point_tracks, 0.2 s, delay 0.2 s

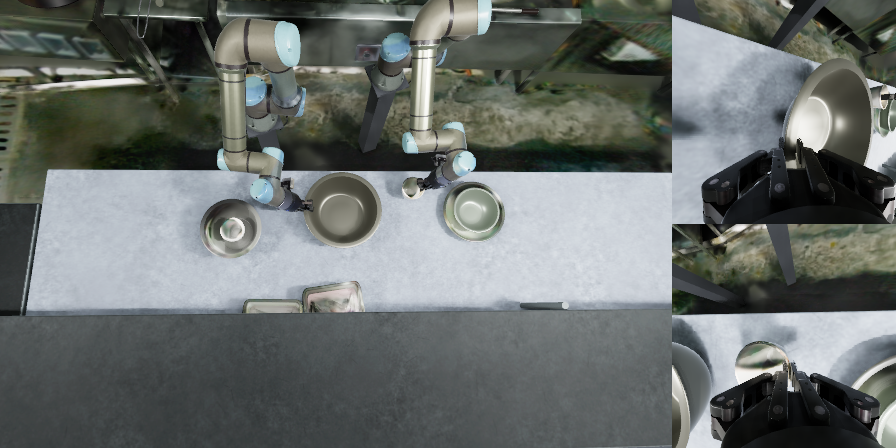R 364 -149 1608, -25 20 95, 97 4 25, 7. L -111 -59 1560, 47 18 86, 88 -10 -46, 21. Camera 1600, 4 -21 -98
0: (437.3, 179.4, 1.494)
1: (420.0, 188.2, 1.604)
2: (425.9, 188.6, 1.611)
10: (291.9, 202.7, 1.457)
11: (313.0, 209.0, 1.551)
12: (304.4, 210.2, 1.570)

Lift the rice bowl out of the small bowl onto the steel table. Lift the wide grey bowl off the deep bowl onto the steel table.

0: (436.7, 179.2, 1.497)
1: (417.5, 187.8, 1.605)
2: (427.2, 188.5, 1.616)
10: (291.8, 202.5, 1.458)
11: (314.8, 208.5, 1.548)
12: (302.8, 210.3, 1.575)
